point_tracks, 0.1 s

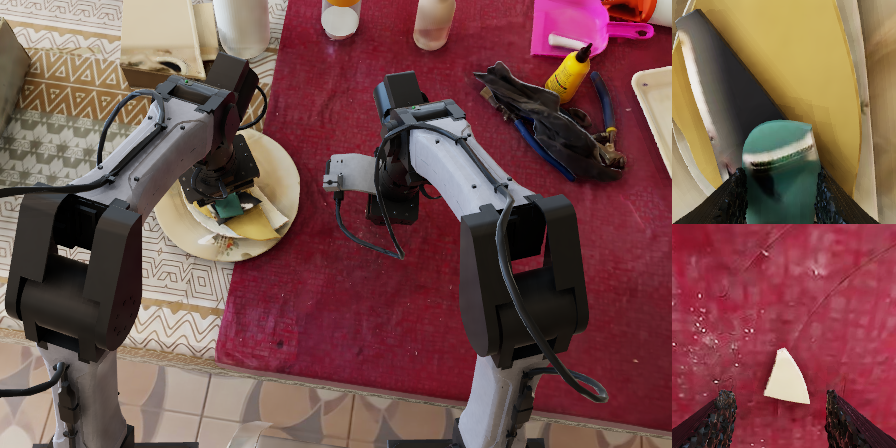R 68 -26 956, -17 34 93, 9 -93 35, 46. L -164 -47 935, -6 32 95, 91 -38 19, 35. Camera 903, 5 -37 -93
0: (403.1, 173.5, 0.845)
1: (380.4, 227.3, 0.944)
2: (383.2, 186.5, 0.968)
10: (213.0, 157.1, 0.822)
11: (240.5, 184.6, 0.940)
12: (205.1, 198.6, 0.930)

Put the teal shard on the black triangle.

0: (404.3, 171.8, 0.842)
1: (380.8, 224.4, 0.942)
2: (382.9, 184.1, 0.964)
10: (208.2, 150.9, 0.797)
11: (236.1, 173.8, 0.917)
12: (203.3, 188.1, 0.909)
